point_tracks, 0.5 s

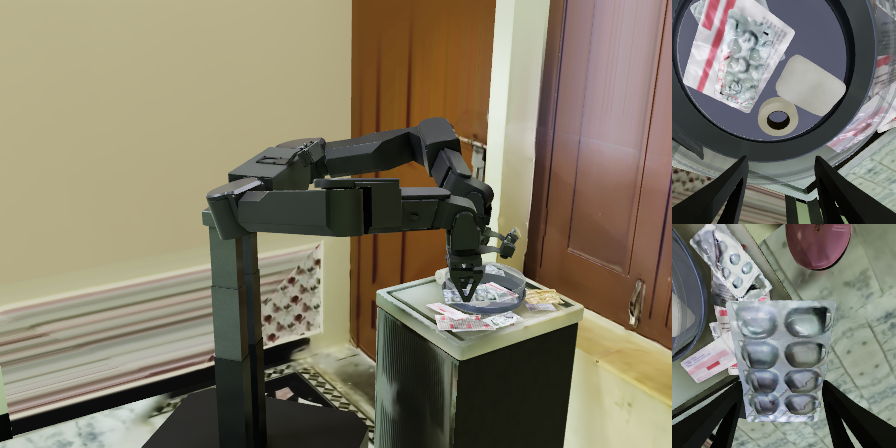R 274 141 1635, 8 93 35, -4 35 -94, 63. L 310 98 1825, -11 94 33, -43 25 -87, 51. Base. Camera 804, 0 -94 -34
0: (463.2, 237.9, 1.594)
1: (462.5, 282.1, 1.674)
2: (467.0, 298.9, 1.596)
10: (475.0, 217.7, 1.786)
11: (462.3, 270.0, 1.794)
12: (470.8, 261.0, 1.856)
base: (0.000, 0.000, 0.000)

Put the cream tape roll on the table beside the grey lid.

0: (463.2, 237.8, 1.594)
1: (462.5, 282.4, 1.672)
2: (466.7, 298.3, 1.599)
10: (474.1, 231.1, 1.799)
11: (461.6, 283.0, 1.807)
12: (470.2, 273.5, 1.869)
